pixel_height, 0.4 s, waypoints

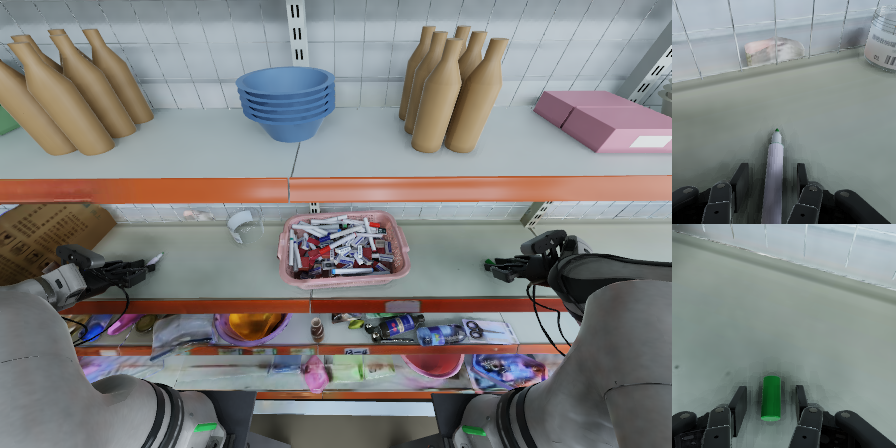R 477 607 423, -32 70 64, 90 1 44, 45. L -587 608 424, 31 56 77, 93 0 -38, 45. Camera 622, 0 71 70, 100 1 0

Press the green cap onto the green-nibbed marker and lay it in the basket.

R494265015500500500501 L146266014500500500499
